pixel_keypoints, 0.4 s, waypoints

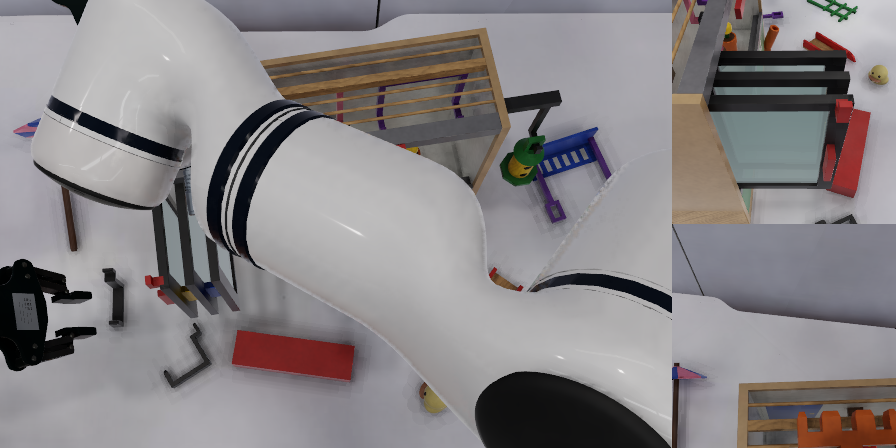R -104 -84 628, -6 -13 99, 99 -16 4, 13. L -235 82 684, 56 11 82, 21 94 -26, 26. Camera 868, 0 -30 -96

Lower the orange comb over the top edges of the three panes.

R357342496361347497388340496 L125634500245676499239595501
